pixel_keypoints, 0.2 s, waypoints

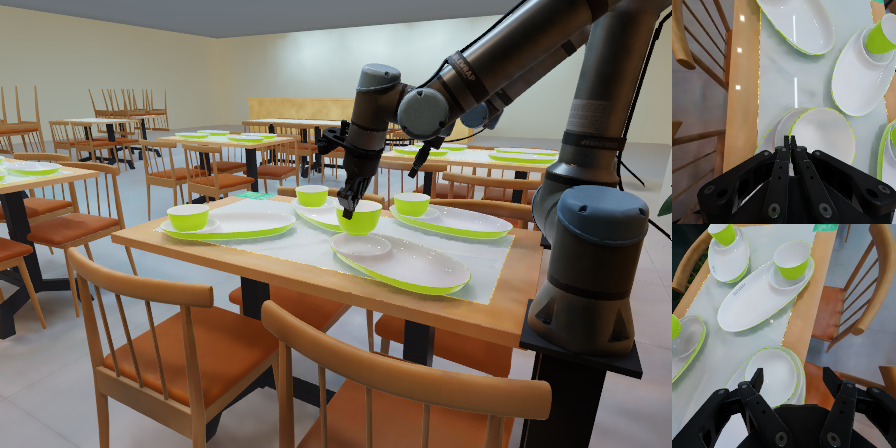R 239 -150 1310, -45 87 20, 18 -13 98, 88. L 29 -25 927, -18 79 58, 47 -45 76, 4. Camera 382, 0 -95 -31

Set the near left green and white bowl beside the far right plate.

R593393509576443505575443506 L524415500514481497511486503
